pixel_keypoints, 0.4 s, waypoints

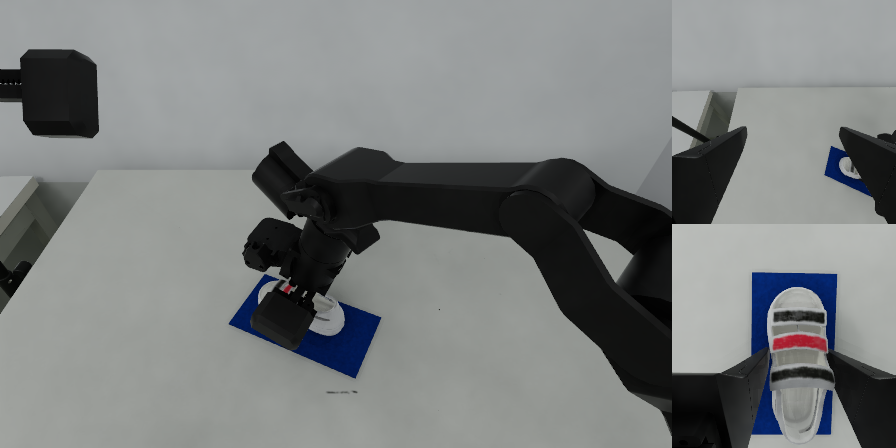R -51 107 578, -28 60 75, 41 -64 65, 47. L -277 -102 388, 1 -8 100, 100 1 -1, 86. Camera 523, -1 -72 -69

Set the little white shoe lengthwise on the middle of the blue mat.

R485552512453648513474597507 L105285500
